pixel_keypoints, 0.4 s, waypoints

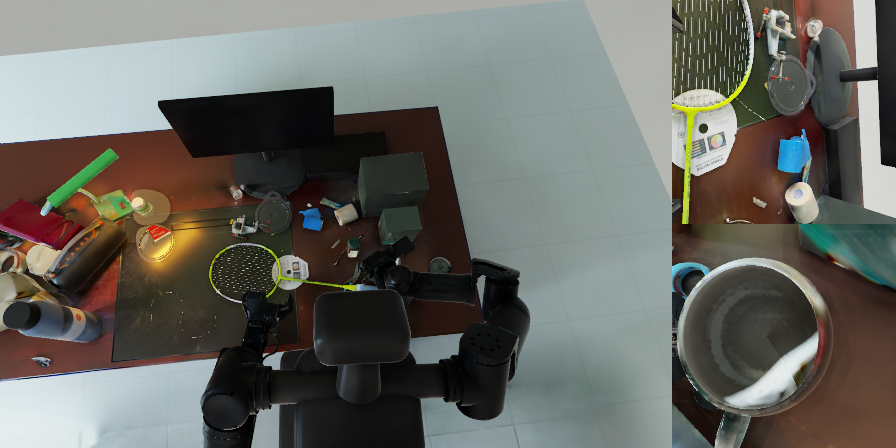R 122 171 1351, -1 33 94, 56 78 -27, 12. L -192 200 1216, 10 -57 81, 99 10 -6, 107. Camera 1344, 0 -33 -94

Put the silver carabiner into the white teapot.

R540564497535572496538580498
